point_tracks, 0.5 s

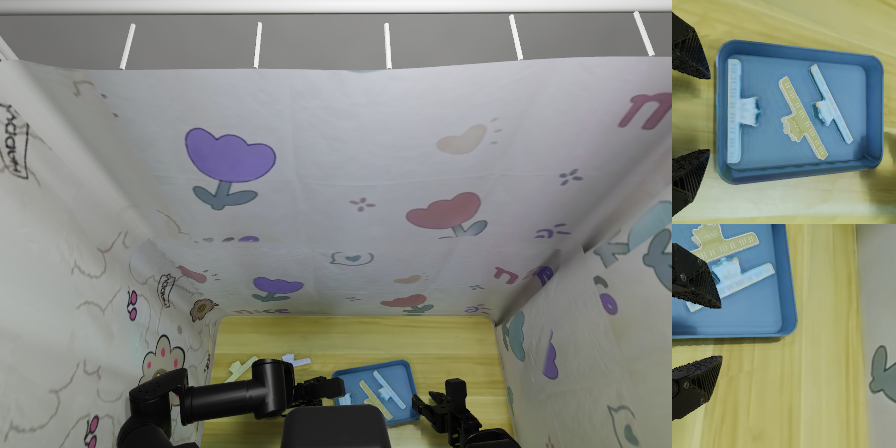R 269 531 1263, -27 -3 96, 96 -3 27, 47. L -16 541 1247, 42 40 81, 16 85 -50, 66. Camera 1446, -1 -50 -87
0: (443.2, 414.1, 1.148)
1: (413.0, 397.2, 1.254)
2: (432.4, 394.0, 1.273)
10: (312.5, 398.7, 1.150)
11: (333.0, 416.2, 1.226)
12: (328.6, 386.1, 1.269)

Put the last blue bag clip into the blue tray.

0: (447.8, 416.7, 1.122)
1: (409.3, 400.3, 1.221)
2: (443.4, 394.7, 1.253)
10: (300.6, 397.6, 1.127)
11: (323.0, 420.4, 1.196)
12: (317.7, 379.6, 1.253)
